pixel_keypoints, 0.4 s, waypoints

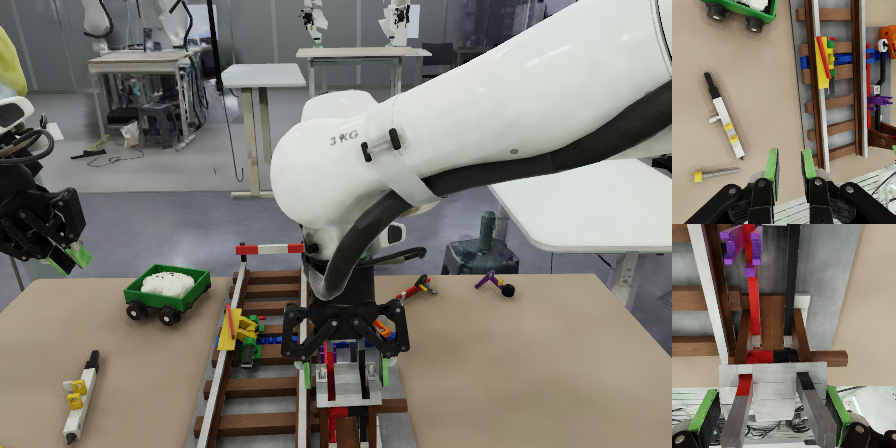R 13 198 605, 3 98 19, 100 -4 4, 83. L -342 48 644, 41 72 56, 91 -37 -20, 20. Camera 557, -1 -90 -43

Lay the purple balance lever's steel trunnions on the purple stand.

R508508476468657478553651478 L167452500252547500227563500
